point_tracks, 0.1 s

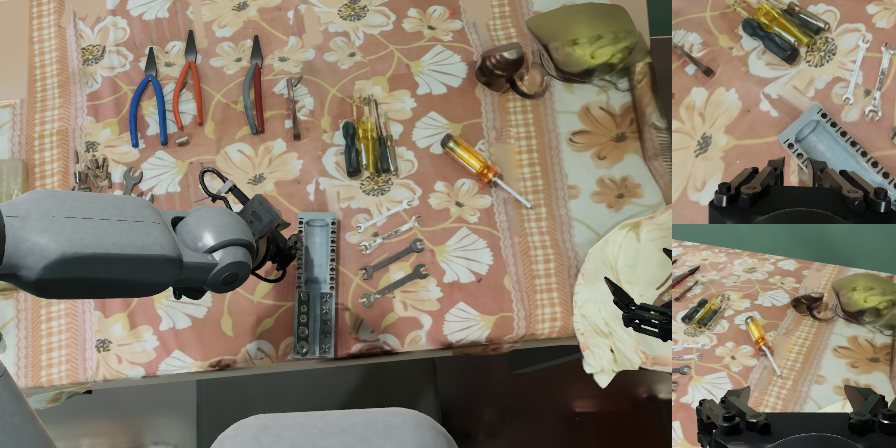R 394 55 1003, -35 -53 77, 90 -42 12, 89. L -66 11 1152, 28 -10 96, 71 69 -14, 23. Camera 1167, 0 -25 -97
0: (702.7, 324.1, 0.910)
1: (601.0, 283.9, 0.996)
2: (672.5, 248.6, 1.009)
10: (263.1, 240.8, 1.037)
11: (302.6, 241.4, 1.149)
12: (282.3, 221.4, 1.155)

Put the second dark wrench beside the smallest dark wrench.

10: (201.2, 240.2, 1.041)
11: (241.7, 232.5, 1.156)
12: (217.0, 217.8, 1.159)
